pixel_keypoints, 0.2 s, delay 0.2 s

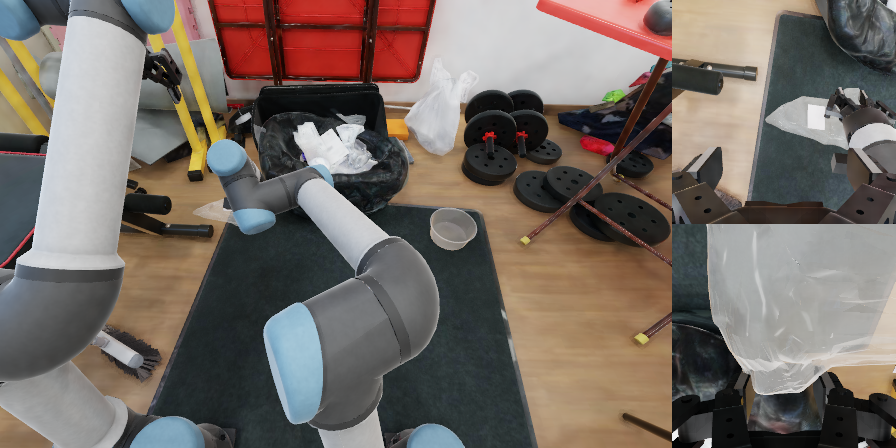R -215 -86 950, 3 17 98, -100 -7 4, 40. L -365 -248 657, 2 50 87, 100 -6 1, 85. Camera 953, 1 -64 -77

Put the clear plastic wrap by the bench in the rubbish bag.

R437409452455434459439432458 L284228500347314500292318500
